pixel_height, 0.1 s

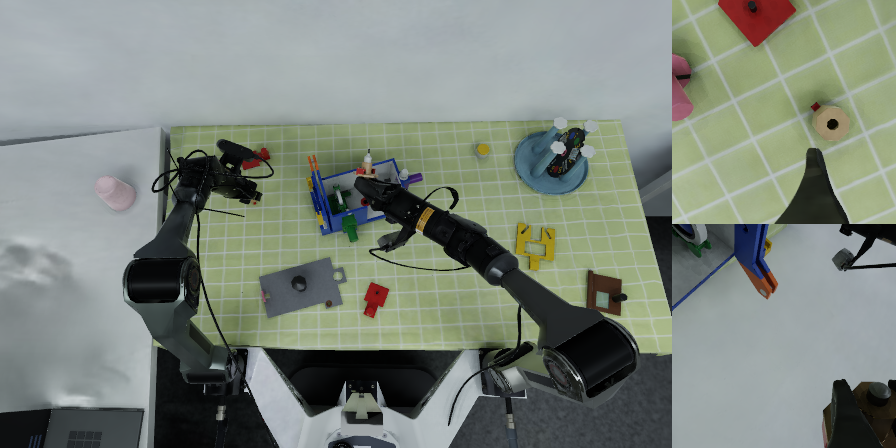R 13 737 338, -77 19 61, -51 -77 -40, 22. L -276 912 412, 10 96 24, 91 0 -41, 46. Camera 999, -5 94 33, 100 6 0

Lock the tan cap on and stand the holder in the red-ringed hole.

R365185262500500500488 L244191083499500500501
